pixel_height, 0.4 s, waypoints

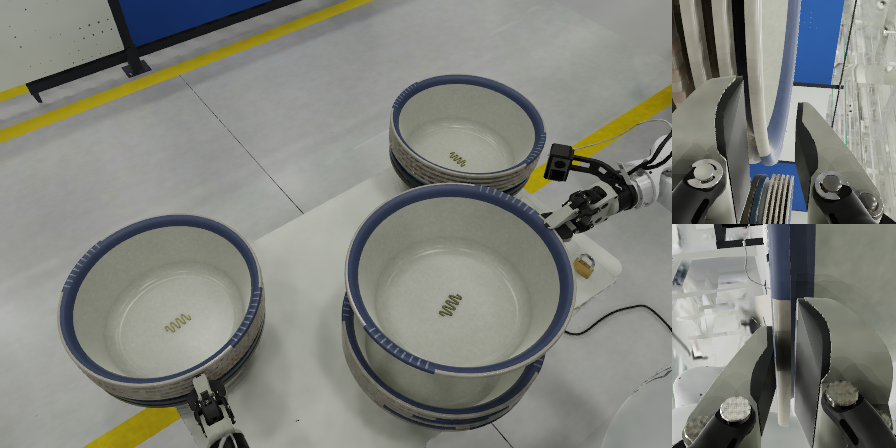R 356 696 547, -90 14 -41, 13 99 4, 8. L -213 820 324, -48 13 87, -6 -99 11, 19. Camera 1043, 0 78 62, 100 0 0

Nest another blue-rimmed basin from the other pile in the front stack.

R548226352500497502492 L203383219499499500501
